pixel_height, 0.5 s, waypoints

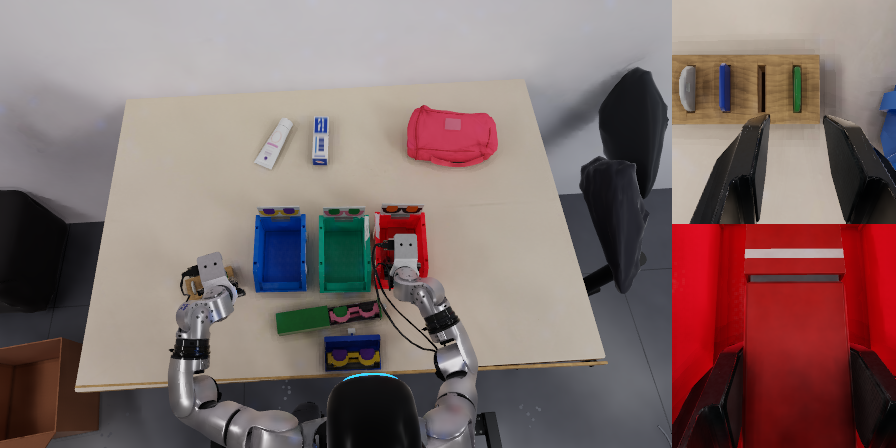R 149 1012 358, 0 76 65, 100 0 0, 45. L -252 972 287, -17 84 51, 95 0 31, 30. Camera 1035, 0 91 41, 100 0 0

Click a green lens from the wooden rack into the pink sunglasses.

R399260018499501500460 L224284064500500500501
